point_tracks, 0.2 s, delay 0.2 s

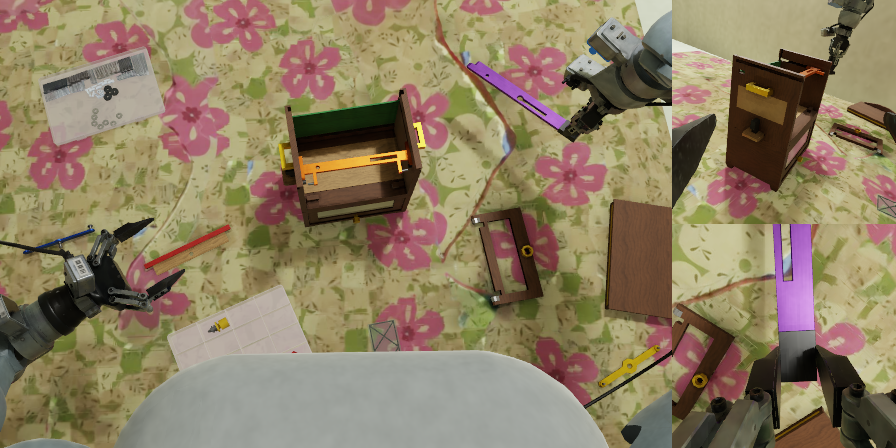R 407 -166 1094, -12 21 97, 69 -69 23, 24. L -247 29 932, 83 -54 17, 56 73 -39, 100. Camera 1200, 0 -26 -97
0: (608.7, 100.1, 0.978)
1: (563.8, 136.1, 1.089)
2: (579.0, 119.6, 1.099)
10: (95.9, 289.1, 0.912)
11: (187.3, 275.0, 0.908)
12: (150.4, 214.4, 0.956)

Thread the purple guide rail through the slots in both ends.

0: (610.0, 75.5, 0.961)
1: (567.5, 112.3, 1.073)
2: (571.5, 102.9, 1.079)
10: (95.9, 289.1, 0.912)
11: (187.5, 275.3, 0.908)
12: (150.3, 214.2, 0.956)
